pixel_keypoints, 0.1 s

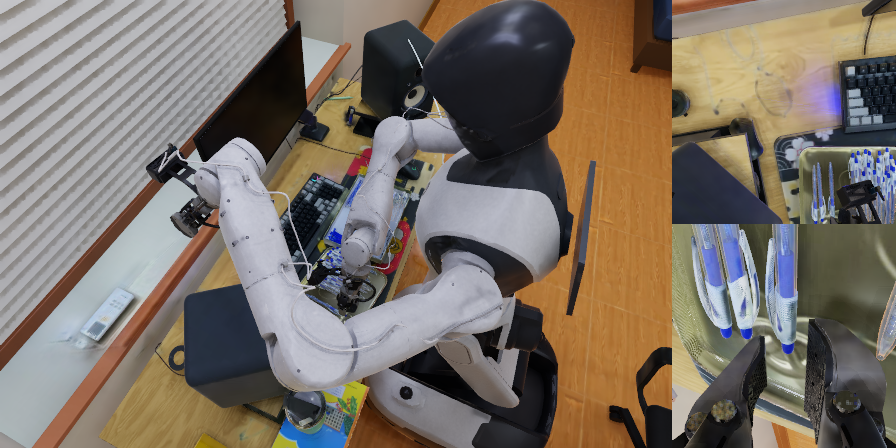R 24 258 1169, -19 82 54, 46 -42 79, 19. L -291 -34 860, -48 20 85, 55 -70 47, 120. Camera 1132, -1 -56 -83

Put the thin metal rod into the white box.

R517582494505634492512621498
